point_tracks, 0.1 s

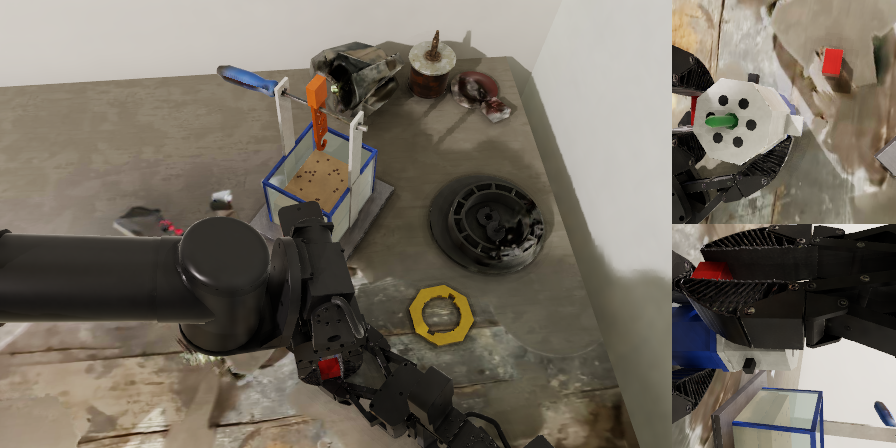R -14 167 764, -74 -47 48, 66 -65 38, 53. L -8 188 697, 4 60 80, 97 -21 12, 26. Camera 777, 0 -50 -86
0: (393.8, 394.8, 0.706)
1: (309.0, 361.6, 0.750)
2: (343.3, 323.5, 0.777)
10: (325.2, 328.4, 0.601)
11: (347.1, 365.5, 0.700)
12: (312.6, 374.2, 0.695)

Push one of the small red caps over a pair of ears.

0: (393.9, 394.5, 0.706)
1: (319.0, 350.3, 0.758)
2: (333.9, 333.7, 0.770)
10: (324.2, 330.1, 0.601)
11: (335.3, 365.6, 0.701)
12: (320.1, 368.4, 0.699)
